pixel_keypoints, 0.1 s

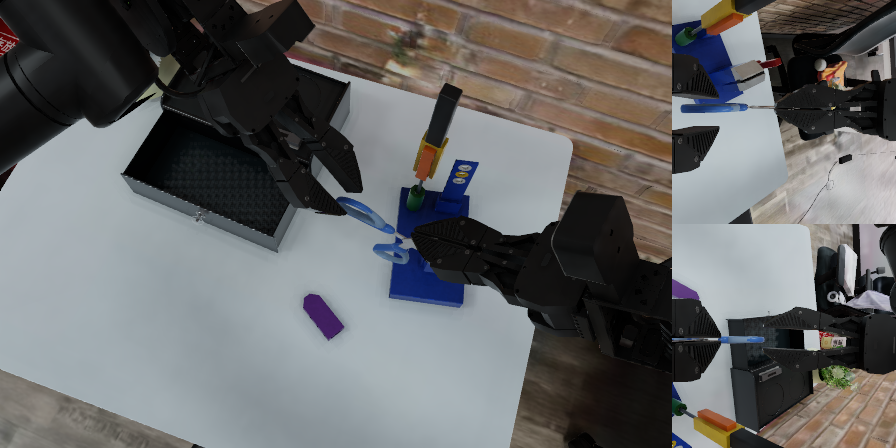R 94 17 576, -68 -20 70, 54 -79 29, 2. L 4 -31 603, 60 65 47, -56 76 -33, 27. Camera 771, 0 -38 -93

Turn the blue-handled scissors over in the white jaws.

R697583500586546504593523497 L411307497477459487504404489
